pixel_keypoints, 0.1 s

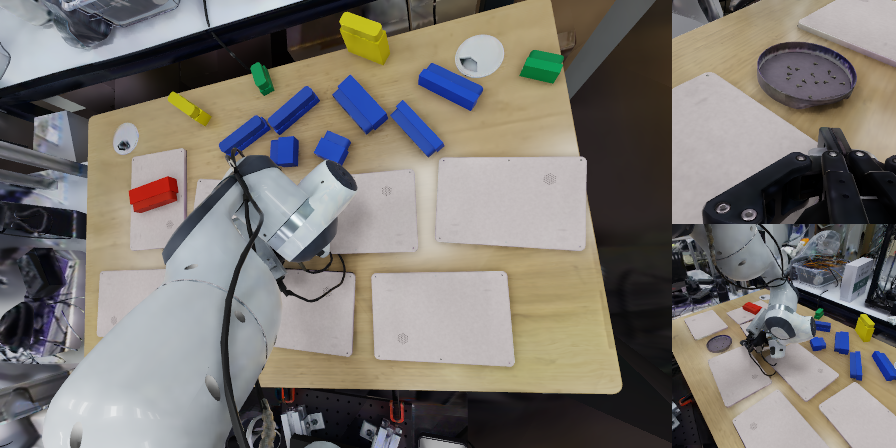R -195 107 736, -60 55 58, -57 -80 16, 2. Camera 700, -28 -10 -95

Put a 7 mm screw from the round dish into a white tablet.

R439528513413572513410564511
